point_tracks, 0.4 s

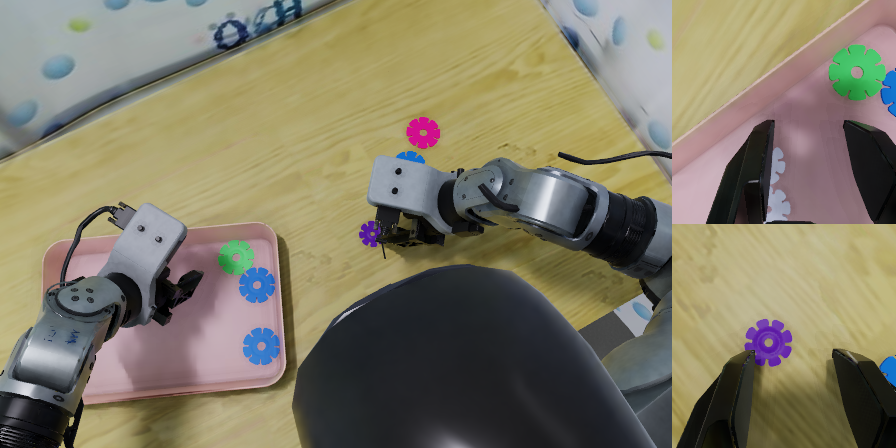R 61 -8 712, -56 11 82, 22 -94 28, 41. L -172 47 690, 31 -22 92, 84 51 -17, 41. Camera 713, 0 -28 -96
0: (466.1, 201.8, 0.614)
1: (384.0, 242.0, 0.704)
2: (394.4, 192.0, 0.721)
10: (110.3, 302.5, 0.579)
11: (202.7, 280.8, 0.685)
12: (158.8, 252.2, 0.695)

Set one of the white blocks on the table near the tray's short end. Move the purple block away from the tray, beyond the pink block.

0: (462.9, 209.6, 0.615)
1: (381.2, 248.6, 0.705)
2: (392.1, 199.3, 0.722)
10: (93.5, 307.7, 0.583)
11: (186.7, 283.4, 0.689)
12: (141.7, 255.7, 0.698)
